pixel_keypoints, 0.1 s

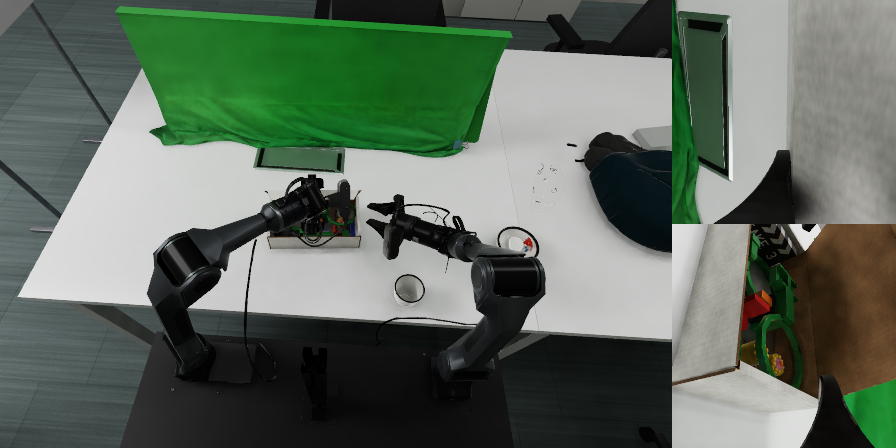R 95 -25 947, -79 -30 53, 1 -88 -48, 40. L -58 -47 947, -2 0 100, 0 100 1, 80. Camera 934, 2 -52 -85

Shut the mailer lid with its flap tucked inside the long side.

R576508505535502505537471506 L475480507477519500477458510
